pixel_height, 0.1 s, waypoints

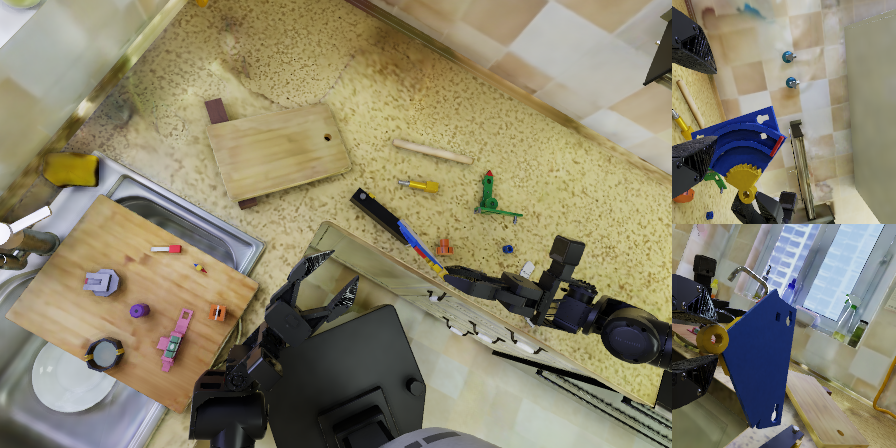R 303 620 31, -97 8 25, 18 90 40, 31. L 102 612 46, 71 -16 69, 71 20 -68, 62. Camera 799, 14 97 19, 99 -14 0

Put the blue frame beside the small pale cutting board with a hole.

R438277178503499504469 L344265188500500500501
